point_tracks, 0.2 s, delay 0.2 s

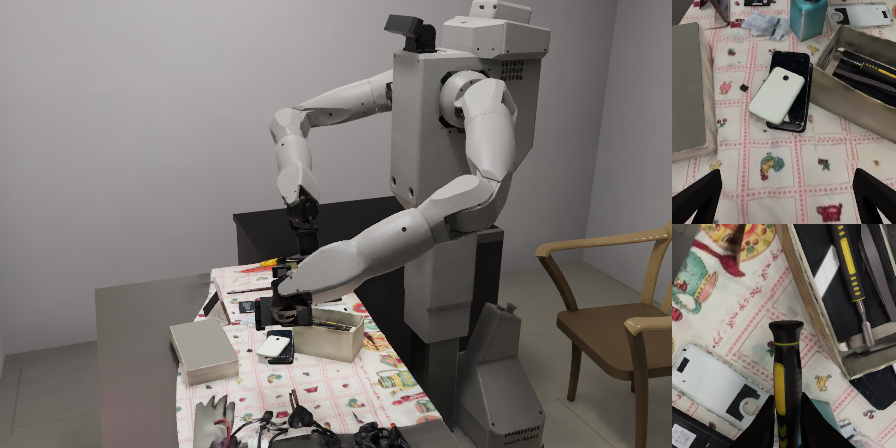R -52 164 1809, 20 97 17, -67 26 -69, 16. L -124 222 1539, -11 37 92, 99 -5 14, 81. Camera 913, 0 -94 -34
0: (308.1, 241.8, 1.789)
1: (321.5, 282.0, 1.822)
2: (312.5, 286.2, 1.797)
10: (284.7, 306.4, 1.428)
11: (304.2, 318.3, 1.546)
12: (260.8, 321.2, 1.532)

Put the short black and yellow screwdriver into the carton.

0: (316.3, 251.7, 1.726)
1: (329.0, 292.6, 1.762)
2: (325.4, 295.7, 1.746)
10: (285.4, 307.1, 1.430)
11: (305.0, 319.2, 1.548)
12: (261.5, 322.1, 1.534)
